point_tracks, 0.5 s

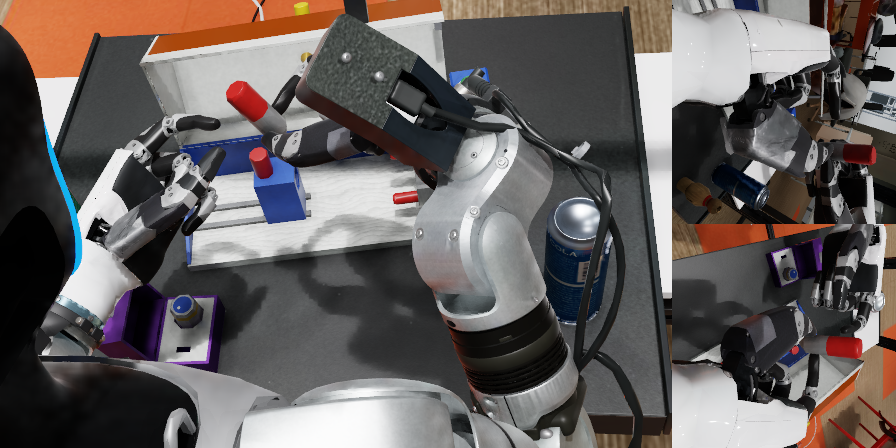R -48 -73 661, -81 25 53, 11 -83 55, 18, tips 11 87 182, 0 121 181, -11 83 117, -28 85 117, -46 87 119. L -90 -63 662, 81 -52 -27, 20 68 -71, 28, tips 6 -81 184, -4 -126 180, -16 -83 118, -33 -83 117, -51 -87 118. Camera 740, -16 -56 -81
0: (409.9, 70.2, 0.597)
1: (267.3, 145.6, 0.651)
2: (275.0, 105.7, 0.672)
3: (0.011, 0.087, 0.182)
4: (0.000, 0.121, 0.181)
5: (-0.011, 0.083, 0.117)
6: (-0.028, 0.085, 0.117)
7: (-0.046, 0.087, 0.119)
10: (94.8, 224.1, 0.695)
11: (217.6, 159.4, 0.645)
12: (210.7, 119.8, 0.679)
13: (0.006, -0.081, 0.184)
14: (-0.004, -0.126, 0.180)
15: (-0.016, -0.083, 0.118)
16: (-0.033, -0.083, 0.117)
17: (-0.051, -0.087, 0.118)

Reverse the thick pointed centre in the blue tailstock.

0: (410.1, 70.3, 0.598)
1: (269.2, 135.8, 0.656)
2: (273.2, 115.0, 0.667)
10: (99.6, 222.5, 0.692)
11: (222.3, 160.7, 0.639)
12: (214.6, 114.9, 0.677)
13: (0.006, -0.081, 0.183)
